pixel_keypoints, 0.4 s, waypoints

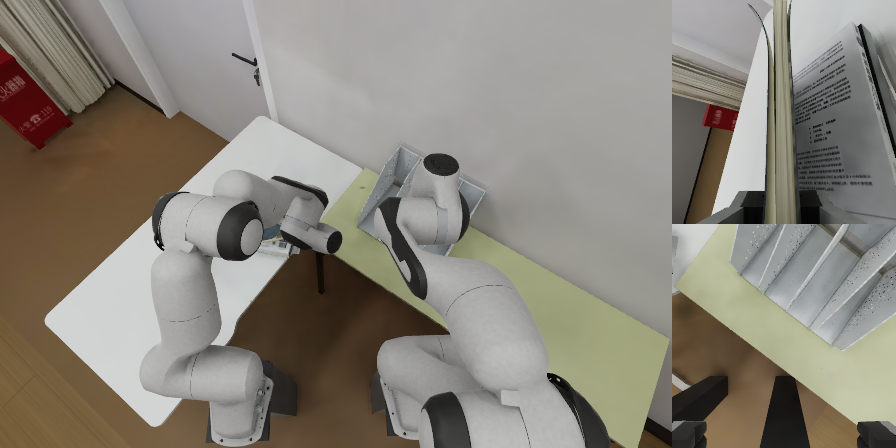R 208 19 967, 0 49 87, 100 -2 1, 78. L -179 -1 1279, -62 -20 76, 61 48 63, 16. Camera 1244, -2 -48 -88

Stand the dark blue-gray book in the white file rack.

R587475500559511500597510500 L474492368468491392462486404
